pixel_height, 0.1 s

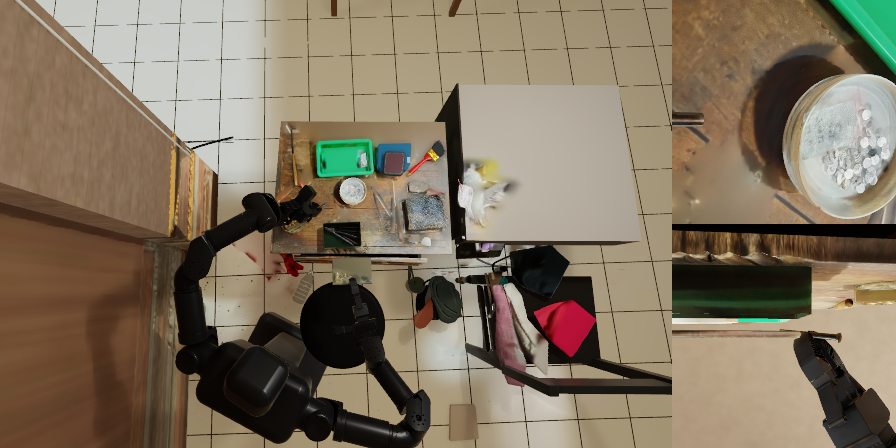R 65 1439 29, -24 0 97, 0 -100 1, 4. L -81 1425 326, 50 82 26, 61 -12 -79, 10. Camera 1499, 0 98 18, 100 0 0

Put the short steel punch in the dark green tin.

R353281060500500500496 L322216075494535497490
